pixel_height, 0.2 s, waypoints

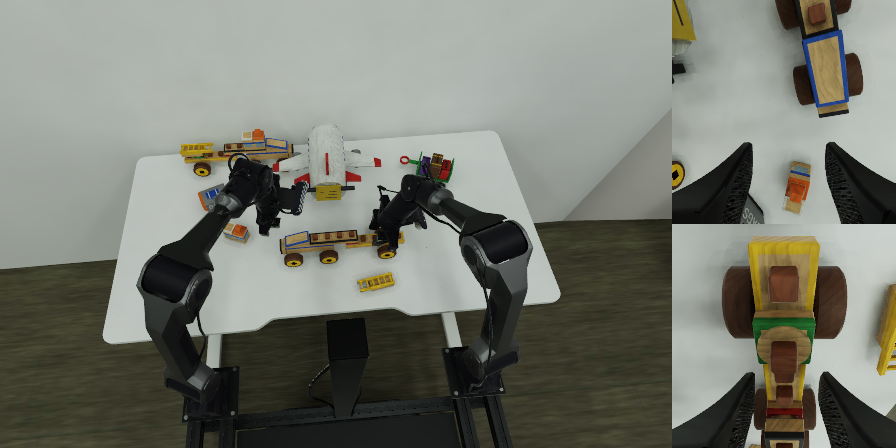R 100 926 498, -36 93 -3, 10 1 -100, 42. L -153 843 509, 7 98 17, -13 18 -98, 48. Camera 1007, -1 87 50, 100 1 0

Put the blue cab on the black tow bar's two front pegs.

R376235081500500500501 L262217150499504517501
